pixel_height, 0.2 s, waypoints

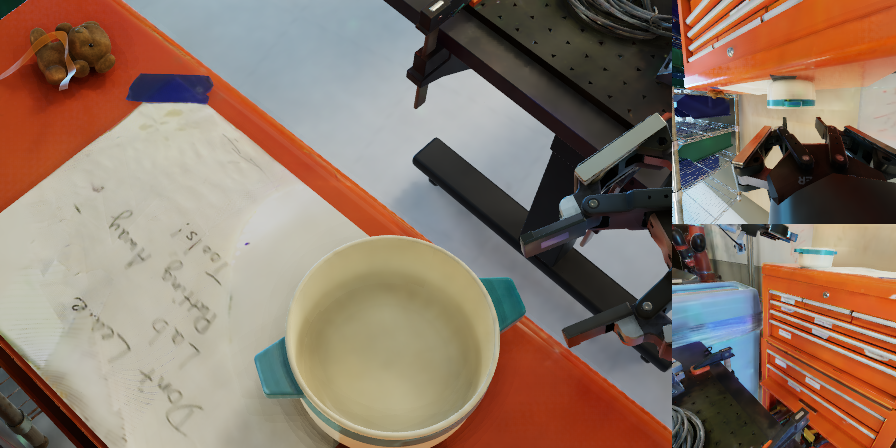R 123 464 205, -92 24 -30, 31 1 -95, 54. Camera 874, 0 88 47, 100 0 0

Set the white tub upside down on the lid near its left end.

R567273400494500518502
